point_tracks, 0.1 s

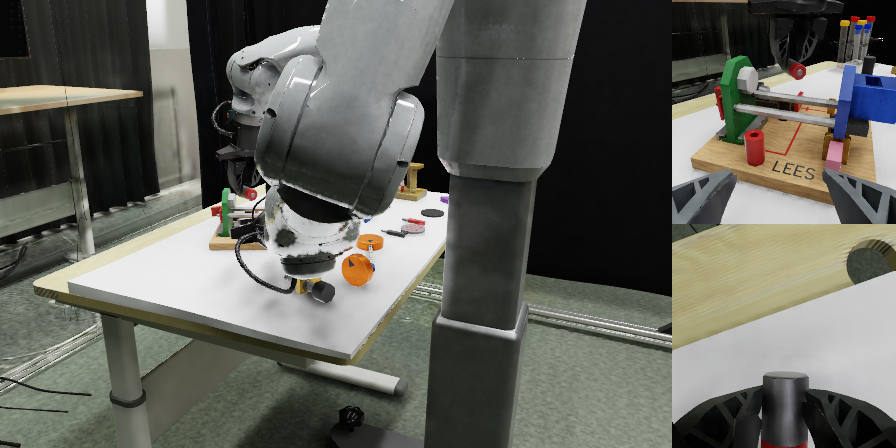R -200 -78 1242, -17 86 48, 74 -21 64, 25. L -124 5 984, -33 -4 94, 94 -11 32, 49. Camera 389, 0 -95 -32
0: (250.4, 137.4, 1.185)
1: (236.4, 190.2, 1.228)
2: (253.5, 186.7, 1.257)
10: (281.4, 230.2, 0.871)
11: (284.3, 224.5, 0.996)
12: (245.2, 228.8, 0.973)

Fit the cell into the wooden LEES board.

0: (247.7, 135.9, 1.181)
1: (236.8, 187.4, 1.232)
2: (244.2, 185.8, 1.246)
10: (281.5, 230.2, 0.871)
11: (284.5, 224.4, 0.996)
12: (245.1, 228.8, 0.973)
